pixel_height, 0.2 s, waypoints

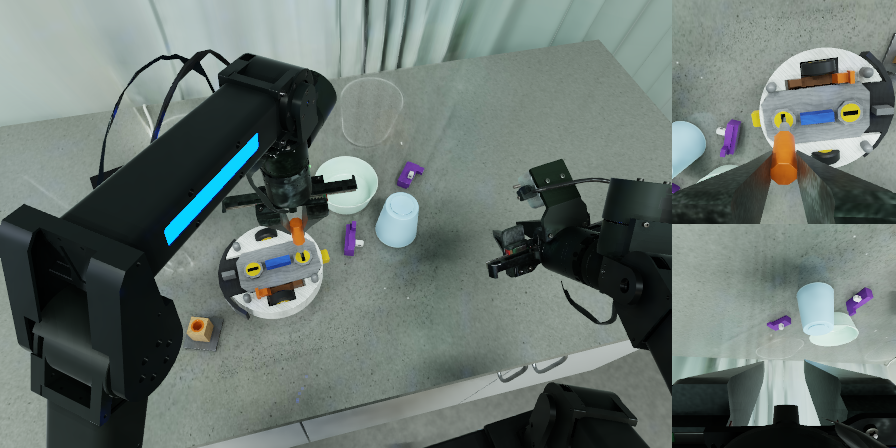R 243 503 294, -26 70 66, -93 -1 -36, 35. L -51 528 315, 4 100 -2, -99 3 -16, 18. Camera 713, 1 85 52, 100 -1 0

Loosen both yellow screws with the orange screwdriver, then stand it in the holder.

R511233210500500500501 L280226195502543502482
